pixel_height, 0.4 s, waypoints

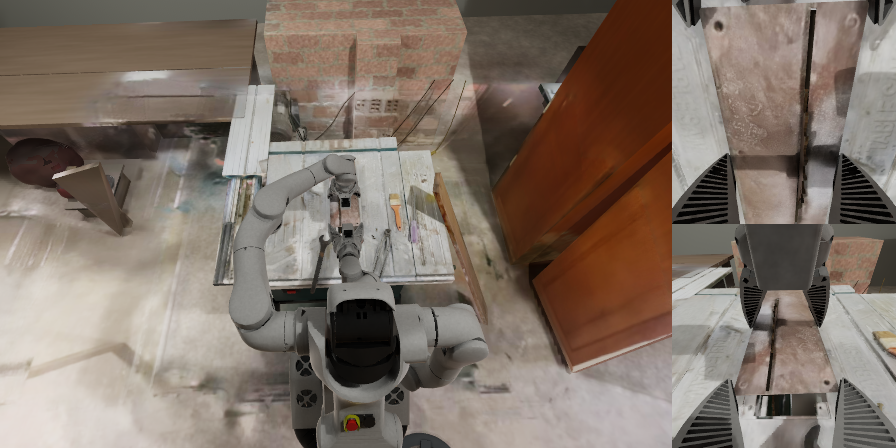R 25 1234 681, -3 54 84, 100 1 3, 119. L 20 1234 825, -1 94 34, -100 1 -3, 117. Camera 1292, -1 87 49, 100 1 0

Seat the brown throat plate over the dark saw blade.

R345228041500500500499 L344198040499499500460
